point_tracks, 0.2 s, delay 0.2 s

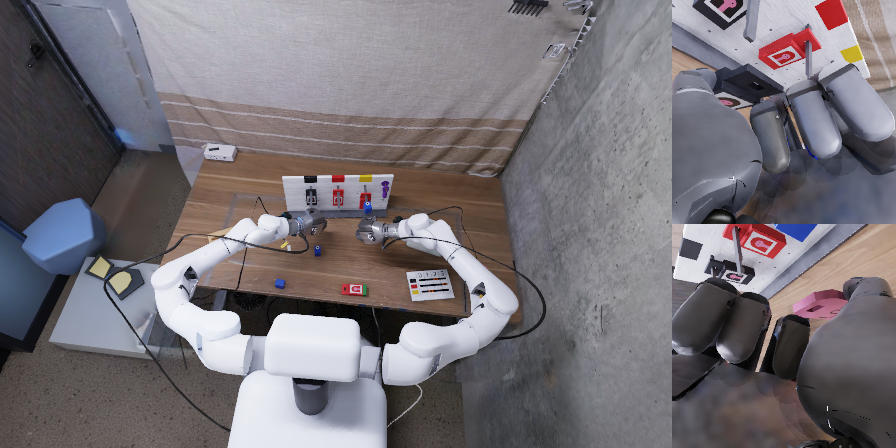R 127 15 1444, -4 -22 97, 100 -3 3, 39, tips -24 -140 237, -22 -185 237, -4 -138 138, 19 -142 130, 32 -145 124. L -89 -21 1471, -3 -46 89, 100 -1 3, 42, tips -51 142 230, -50 193 231, -18 138 131, 4 142 127, 23 145 123. Camera 1394, 2 -54 -84
0: (372.6, 235.6, 1.327)
1: (360.9, 228.2, 1.443)
2: (376.0, 227.7, 1.445)
3: (-0.024, -0.140, 0.237)
4: (-0.022, -0.185, 0.237)
5: (-0.004, -0.138, 0.138)
6: (0.019, -0.142, 0.130)
7: (0.032, -0.145, 0.124)
10: (313.1, 233.3, 1.365)
11: (321.5, 218.6, 1.472)
12: (306.0, 218.7, 1.470)
13: (-0.051, 0.142, 0.230)
14: (-0.050, 0.193, 0.231)
15: (-0.018, 0.138, 0.131)
16: (0.004, 0.142, 0.127)
17: (0.023, 0.145, 0.123)

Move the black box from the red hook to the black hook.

0: (372.6, 235.7, 1.327)
1: (365.9, 228.0, 1.443)
2: (371.0, 227.9, 1.444)
10: (309.5, 231.9, 1.368)
11: (312.9, 217.4, 1.474)
12: (307.9, 217.4, 1.474)
